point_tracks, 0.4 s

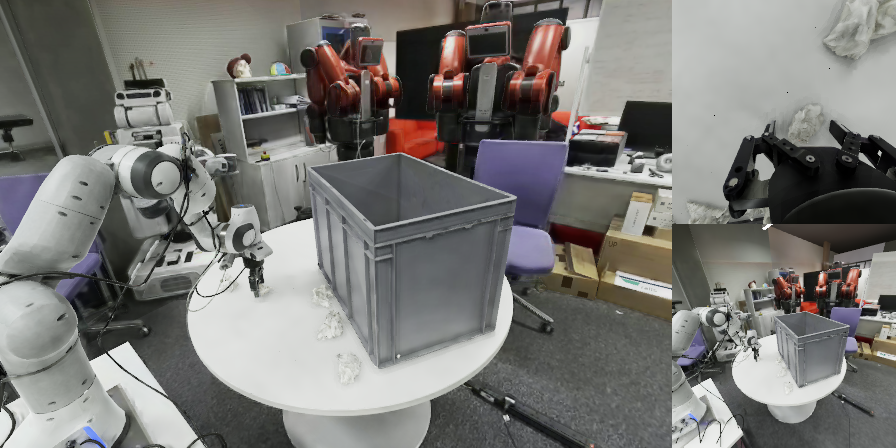R -286 251 1262, 8 91 41, -5 -41 91, 86. Camera 742, -7 -91 -41
0: (254.2, 263.3, 1.213)
1: (257.7, 299.4, 1.214)
2: (262.1, 282.7, 1.311)

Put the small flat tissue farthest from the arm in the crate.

0: (254.5, 263.3, 1.214)
1: (258.1, 299.4, 1.215)
2: (262.4, 282.7, 1.312)
